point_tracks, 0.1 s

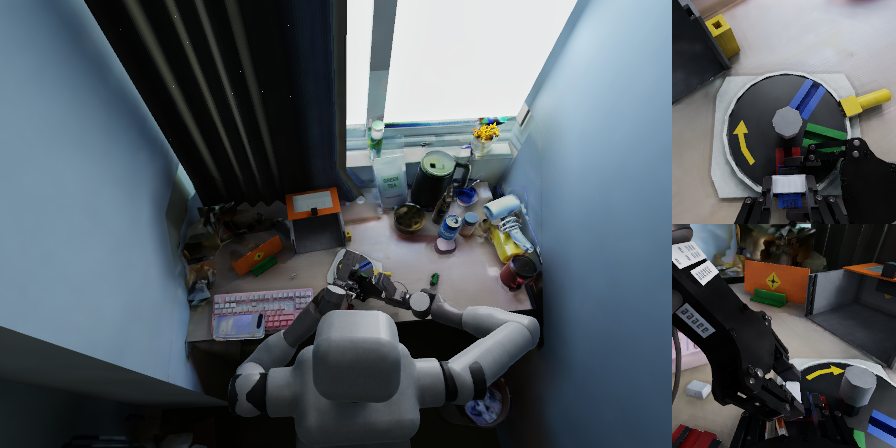R 56 222 1372, -88 -18 43, 39 -80 45, 41. L 45 212 1360, 26 -5 96, 91 34 -23, 32. Camera 1335, -2 -50 -87
0: (382.4, 293.9, 1.320)
1: (348.2, 292.6, 1.358)
2: (354.4, 277.9, 1.386)
10: (340.3, 290.5, 1.245)
11: (355.2, 285.7, 1.355)
12: (341.9, 280.4, 1.366)

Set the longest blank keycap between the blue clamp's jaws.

0: (382.4, 293.8, 1.321)
1: (348.6, 291.6, 1.360)
2: (354.0, 278.8, 1.384)
10: (340.3, 290.4, 1.245)
11: (355.1, 285.7, 1.355)
12: (342.0, 280.4, 1.366)
